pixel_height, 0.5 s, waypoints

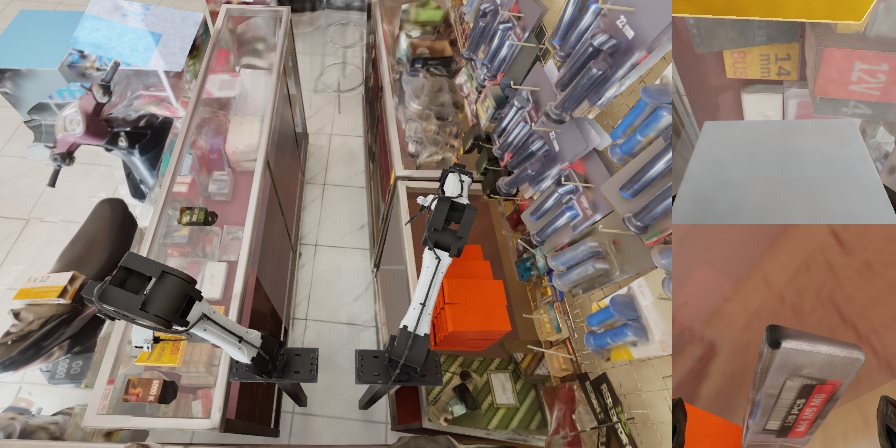R 385 1060 608, 18 98 -13, 71 -3 70, 97. L -457 997 309, 3 97 26, -100 3 2, 62. Camera 1119, 1 86 51, 100 -2 0

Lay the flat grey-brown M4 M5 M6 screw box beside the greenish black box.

R451231033502501500501 L169313090500501500481
